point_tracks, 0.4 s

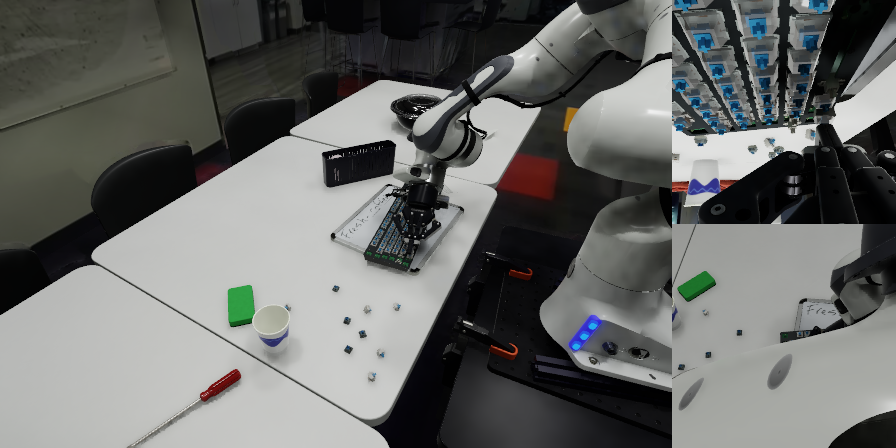R 187 65 957, -25 96 -15, 91 18 -38, 2. Camera 689, -2 -80 -60
0: (420.5, 204.7, 0.975)
1: (405.9, 248.8, 0.961)
2: (414.6, 250.6, 0.952)

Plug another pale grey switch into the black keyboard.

0: (417.9, 205.6, 0.975)
1: (403.5, 249.8, 0.960)
2: (411.3, 251.5, 0.953)
